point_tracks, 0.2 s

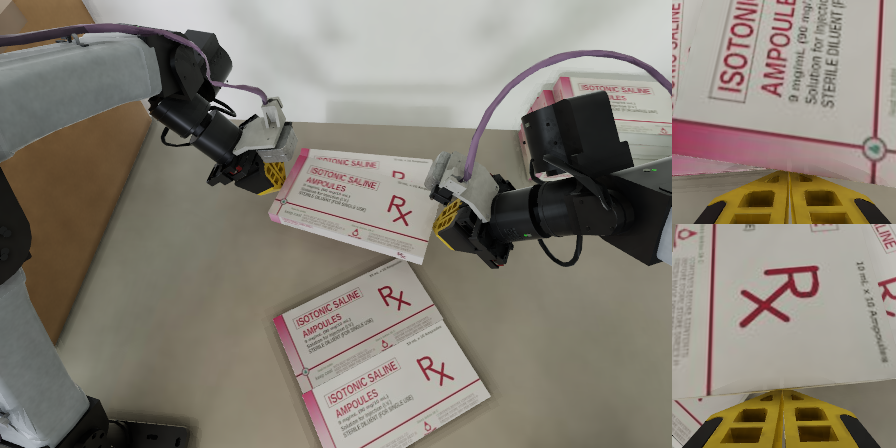R 143 5 491, -57 14 81, 42 -80 42, 0. L -88 -62 552, 65 50 56, -20 84 -51, 0. Camera 560, -4 -47 -88
0: (531.6, 213.3, 0.393)
1: (440.1, 233.7, 0.487)
2: (444.4, 221.7, 0.495)
10: (210.7, 132.1, 0.484)
11: (276.2, 188.4, 0.547)
12: (279.9, 178.1, 0.557)

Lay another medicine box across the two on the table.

0: (530.7, 229.9, 0.356)
1: (428.2, 228.3, 0.449)
2: (435.4, 215.8, 0.456)
10: (211.3, 137.3, 0.458)
11: (283.9, 196.4, 0.508)
12: (289.0, 185.2, 0.517)
